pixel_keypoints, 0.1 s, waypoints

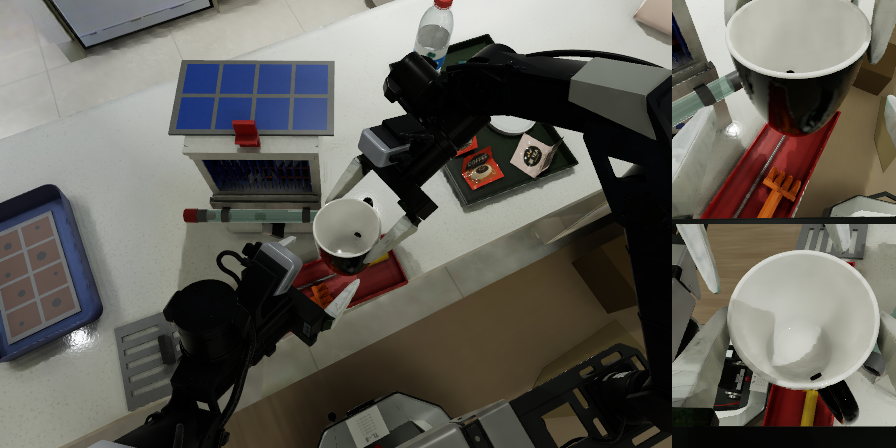R 20 3 549, -70 68 21, -55 -71 44, 88. L -22 54 536, 61 -52 60, 78 52 -34, 98. Camera 717, 0 -38 -93

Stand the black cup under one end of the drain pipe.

R583406499533535512499473488 L415661506519608507447533512
